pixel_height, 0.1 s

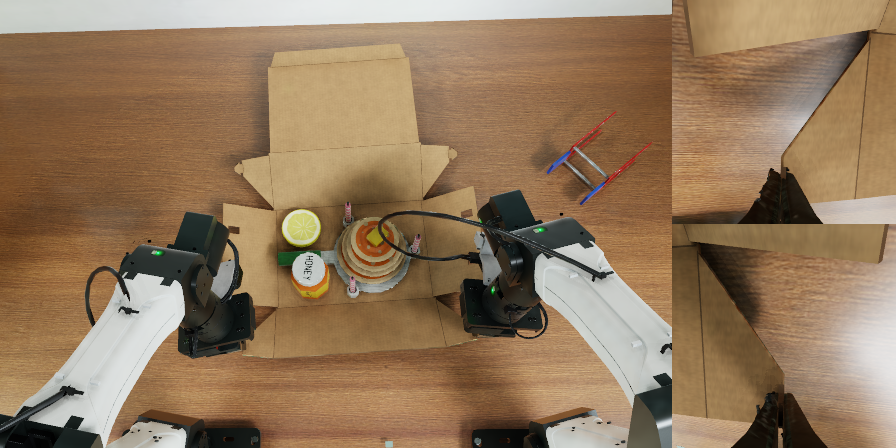R 178 812 154, -18 97 -17, 98 18 -4, 2. L -167 813 134, 22 96 -16, 97 -19 17, 2. Camera 867, -3 93 36, 100 3 0

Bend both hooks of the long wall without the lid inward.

R478328055501497494498 L240343054500503506498
